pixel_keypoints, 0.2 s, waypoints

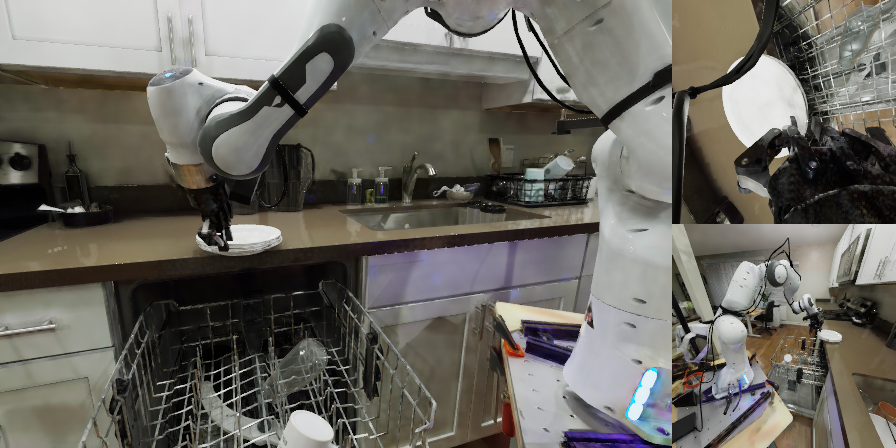R -241 37 709, 2 75 66, -3 66 -75, 26. Camera 245, 0 -97 -23

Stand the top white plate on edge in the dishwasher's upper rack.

R376460501393518496388537503
